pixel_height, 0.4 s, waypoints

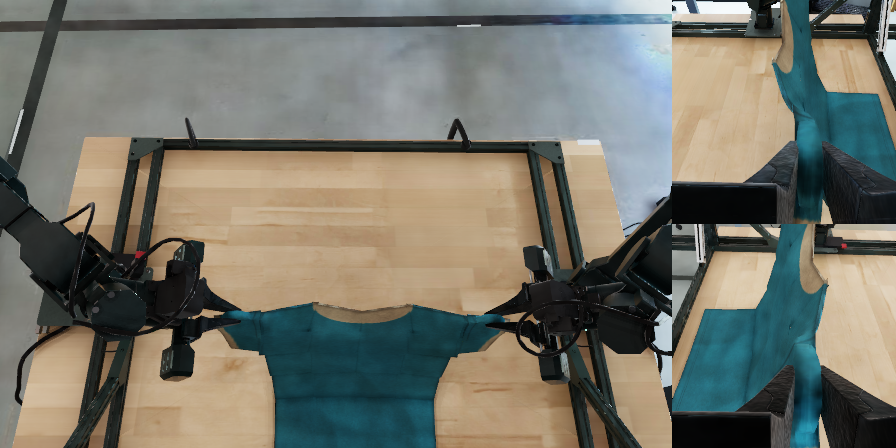R 247 761 200, -84 55 2, 1 -2 100, 12. L -136 756 202, 84 54 2, 2 1 -100, 12. Camera 1051, 2 91 42, 100 -2 0

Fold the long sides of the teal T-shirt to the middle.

R477288232500503499488 L241284237499498500488
